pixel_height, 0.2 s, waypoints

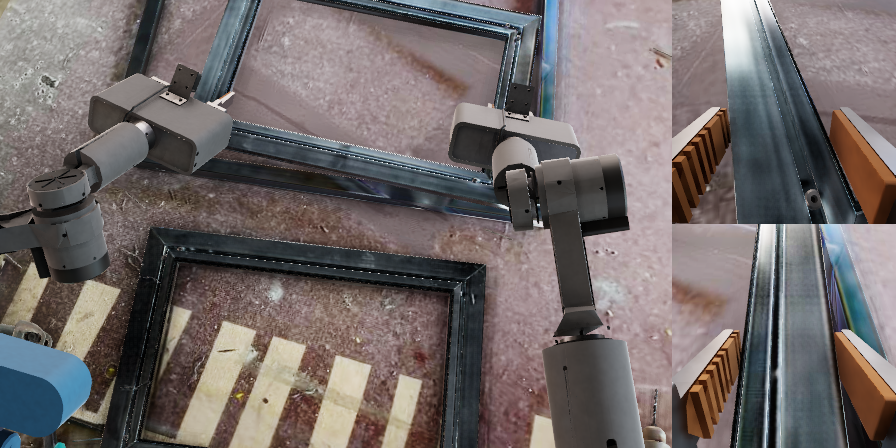R 226 901 551, 16 67 72, 98 1 -22, 41. L -147 899 581, 39 56 74, 89 -1 -46, 44. Camera 960, 1 91 41, 100 -1 0

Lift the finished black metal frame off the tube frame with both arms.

R506125058500501500459 L202099061500500501456
